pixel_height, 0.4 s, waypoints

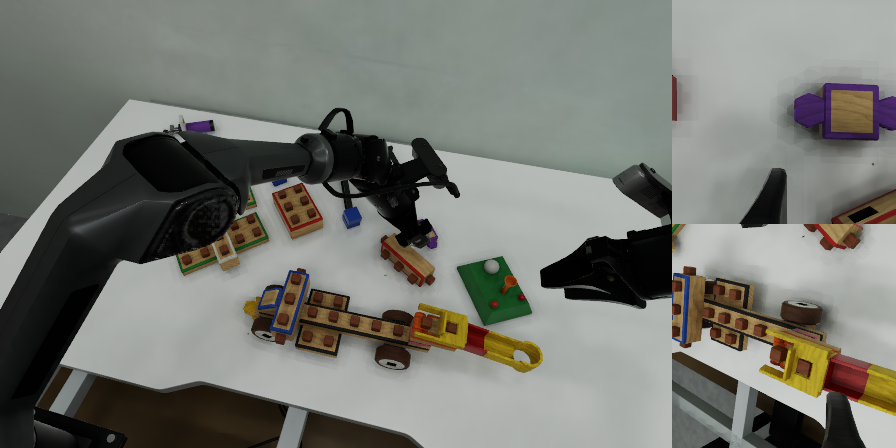R 259 424 217, -56 80 21, 82 58 -1, 41. L 128 575 407, 47 88 12, 33 -5 -94, 78. Camera 643, 0 82 57, 100 0 0

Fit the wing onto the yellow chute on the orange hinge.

R568278225501508506501 L418222059506505499501
